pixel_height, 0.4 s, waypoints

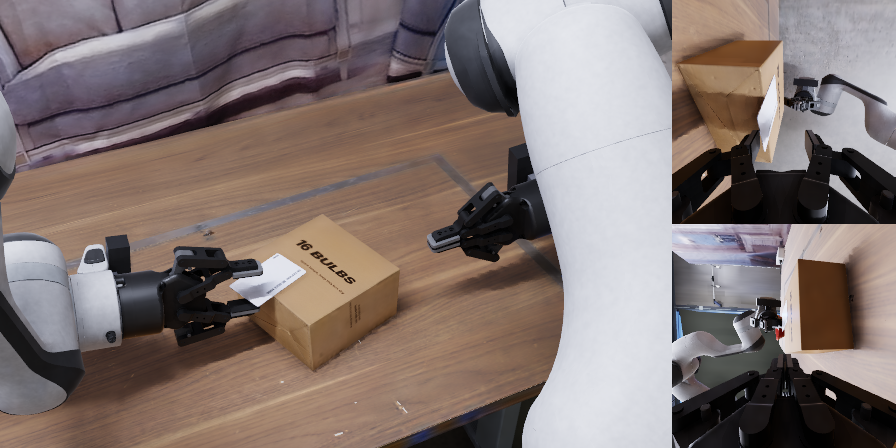R 137 686 820, -94 14 -31, 12 99 10, 1. L -108 697 742, 93 12 34, 11 -99 6, 49. Camera 806, 0 63 78, 100 0 0

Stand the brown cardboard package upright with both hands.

R443239121500500500499 L251292101502500500499
